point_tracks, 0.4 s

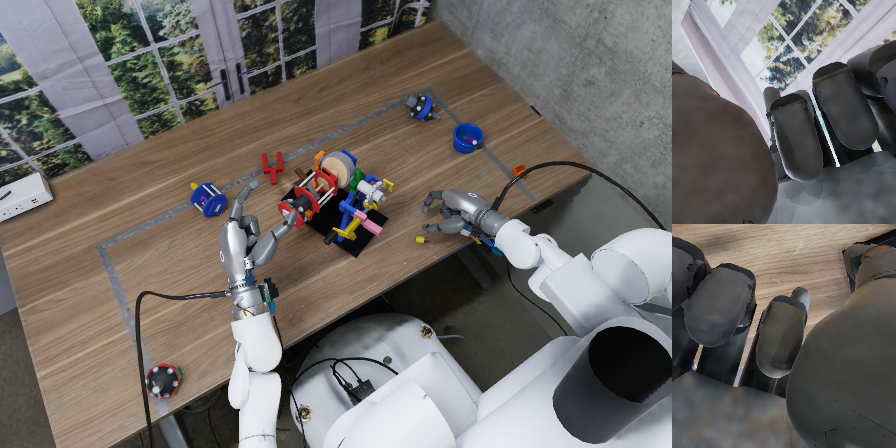R 220 -12 1185, -51 37 78, -13 86 -49, 34, tips -60 -132 236, -58 -175 237, -24 -130 145, -1 -129 144, 15 -131 138. L -116 -40 938, 63 -68 38, -77 -60 21, 80, tips -67 123 222, -70 219 221, -26 152 124, -7 162 127, 13 158 114. Camera 1093, 0 -50 -87
0: (461.9, 198.6, 1.092)
1: (427.1, 209.5, 1.199)
2: (426.3, 228.5, 1.172)
3: (-0.060, -0.132, 0.236)
4: (-0.058, -0.175, 0.237)
5: (-0.024, -0.130, 0.145)
6: (-0.001, -0.129, 0.144)
7: (0.015, -0.131, 0.138)
10: (230.8, 246.7, 0.893)
11: (256.1, 187.9, 0.949)
12: (295.0, 218.8, 0.928)
13: (-0.067, 0.123, 0.222)
14: (-0.070, 0.219, 0.221)
15: (-0.026, 0.152, 0.124)
16: (-0.007, 0.162, 0.127)
17: (0.013, 0.158, 0.114)

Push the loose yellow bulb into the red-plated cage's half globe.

0: (461.6, 214.9, 1.108)
1: (427.5, 224.0, 1.215)
2: (426.7, 244.0, 1.187)
7: (0.015, -0.132, 0.138)
10: (230.9, 246.7, 0.893)
11: (255.7, 187.6, 0.949)
12: (295.5, 219.2, 0.928)
